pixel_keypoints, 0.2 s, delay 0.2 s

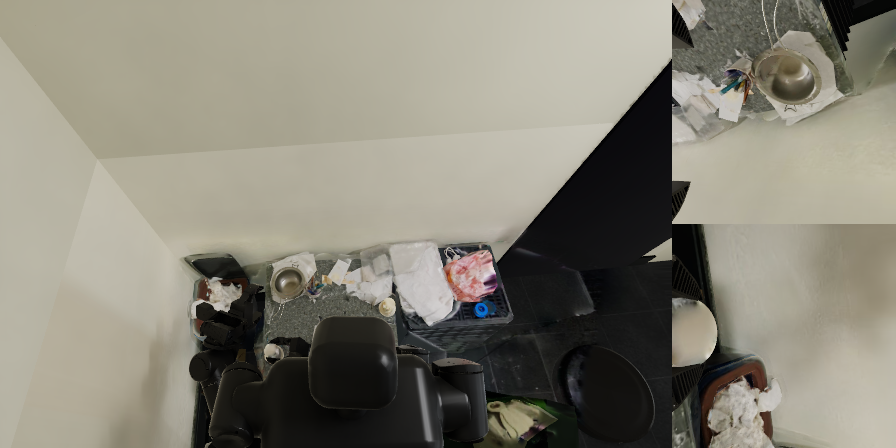R -239 467 1374, -91 11 40, 12 -85 51, 46. L -249 252 1271, 38 -24 89, 12 -95 -30, 94. Camera 1495, 1 -52 -85

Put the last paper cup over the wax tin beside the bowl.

R465691502434708497438671507 L406634500428590501426630499
